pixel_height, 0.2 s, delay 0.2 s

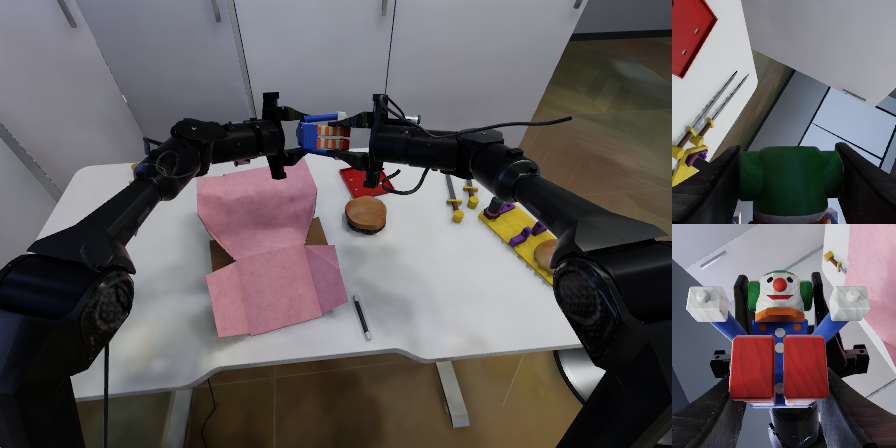R 1 346 490, -88 19 43, -7 85 -52, 39. L -56 377 549, 71 32 63, -4 -87 49, 49. Camera 607, 0 76 65, 100 0 0

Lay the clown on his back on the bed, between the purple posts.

R337138261500500500461 L306133231500500500521
